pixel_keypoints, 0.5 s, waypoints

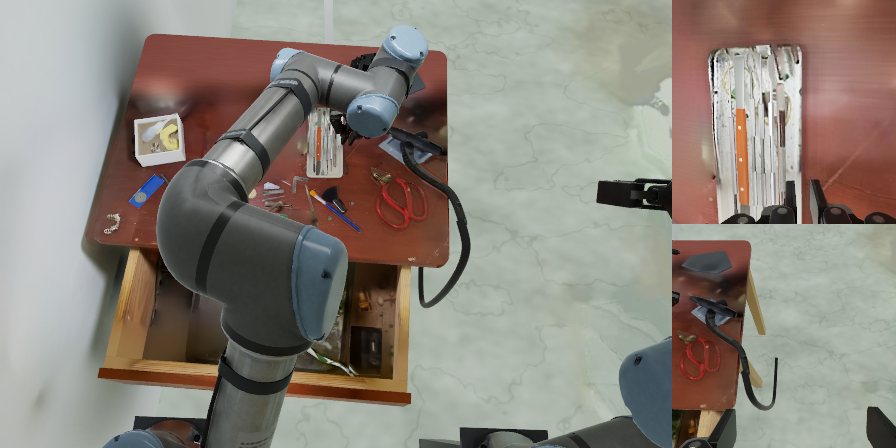R 388 -42 649, 1 -13 99, 100 4 -1, 88. L 26 -189 1117, -30 36 88, 95 13 27, 14. Camera 1012, 0 -37 -93

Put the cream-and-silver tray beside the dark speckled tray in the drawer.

L526331531514376528502373529
